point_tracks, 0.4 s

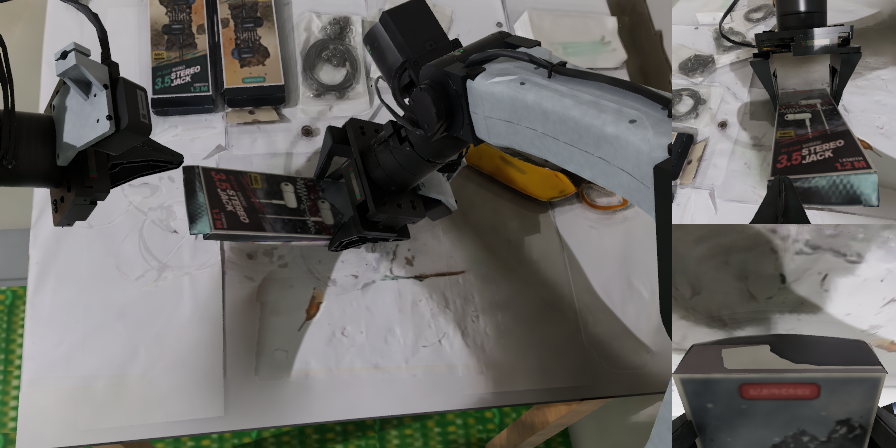R -3 -13 721, -59 45 67, 23 89 -39, 70. L -144 -55 600, 81 1 59, 22 92 -32, 0. Camera 713, 5 -39 -92
0: (410.6, 149.6, 0.640)
1: (322.7, 172.6, 0.739)
2: (343.3, 251.1, 0.704)
10: (12.7, 148.9, 0.530)
11: (167.3, 169.8, 0.597)
12: (163.8, 148.8, 0.603)

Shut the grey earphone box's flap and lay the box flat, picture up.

0: (410.8, 149.6, 0.641)
1: (323.4, 174.4, 0.738)
2: (342.9, 249.1, 0.705)
10: (38.5, 166.7, 0.549)
11: (176.4, 197.4, 0.628)
12: (173.0, 177.7, 0.635)
